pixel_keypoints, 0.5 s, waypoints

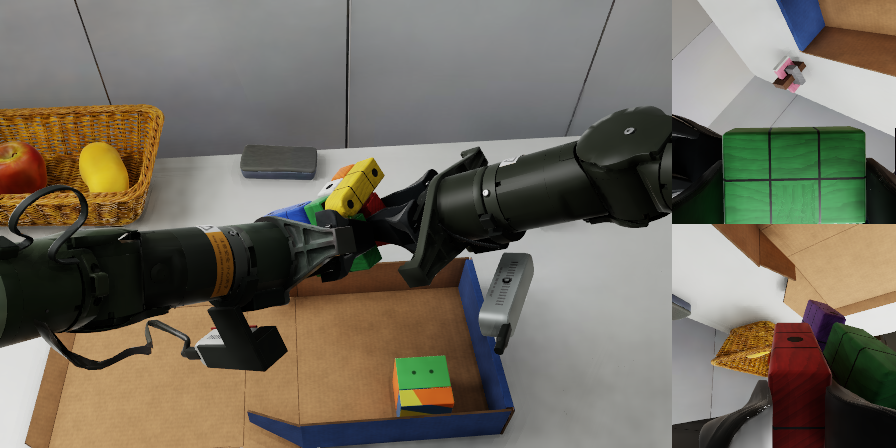R 46 3 572, -71 18 68, -44 64 -63, 23. L -1 23 563, 71 -8 70, -69 16 71, 71. Camera 652, 0 -66 -75

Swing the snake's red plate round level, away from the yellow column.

R688471515579495509573531532 L397552494480537483534515501
